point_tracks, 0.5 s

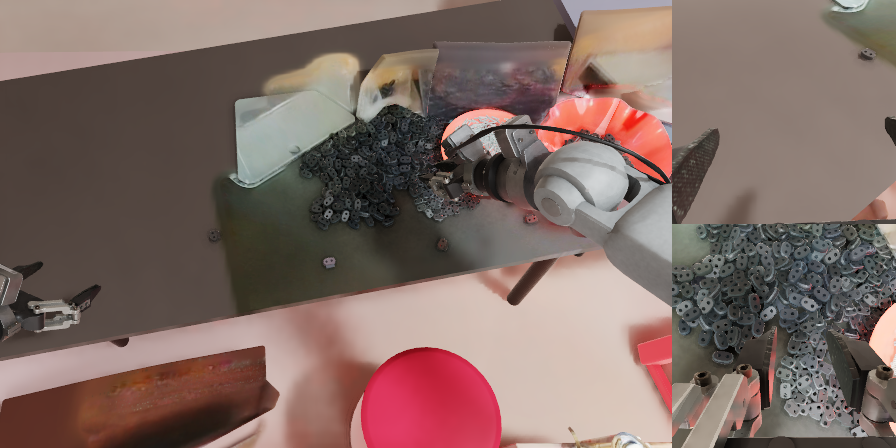R 158 -86 875, -39 -12 91, 77 -58 25, 36. L -401 78 798, 31 -36 88, 93 32 -19, 99. Camera 855, -4 -45 -89
0: (476.7, 175.0, 0.765)
1: (418.8, 181.8, 0.868)
2: (443.1, 163.2, 0.882)
10: (3.5, 315.7, 0.692)
11: (105.0, 288.6, 0.787)
12: (39.7, 262.3, 0.810)

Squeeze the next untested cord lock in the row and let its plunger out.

0: (379.3, 212.9, 0.780)
1: (329.4, 211.7, 0.877)
2: (354.6, 192.2, 0.892)
10: (3.7, 315.7, 0.692)
11: (105.4, 288.7, 0.787)
12: (39.4, 262.2, 0.810)
